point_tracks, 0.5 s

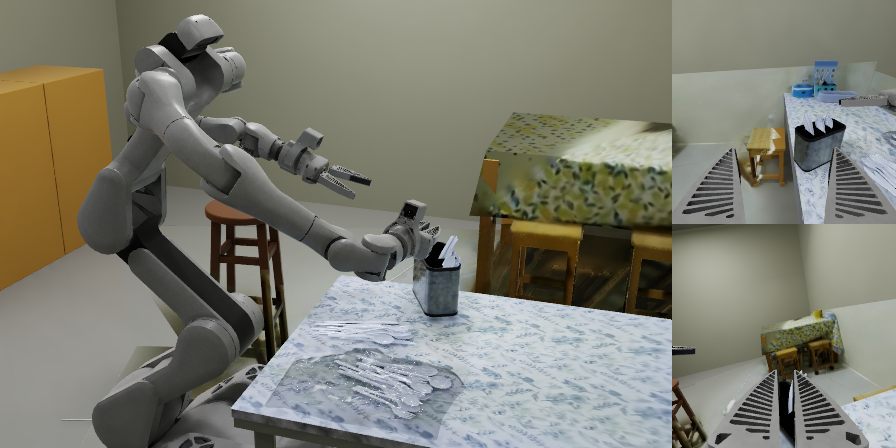R 229 10 1870, 45 -17 88, 86 35 -37, 18. L 64 -97 2112, 88 42 -21, -36 31 -88, 119. Camera 873, 0 -94 -34
0: (413.0, 237.3, 1.765)
1: (423.9, 225.4, 1.877)
2: (438.2, 231.1, 1.863)
10: (320.9, 170.3, 2.137)
11: (350.8, 195.5, 2.051)
12: (367.9, 181.5, 2.173)

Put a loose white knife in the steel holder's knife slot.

0: (412.0, 238.2, 1.762)
1: (422.8, 226.5, 1.875)
2: (437.1, 232.1, 1.860)
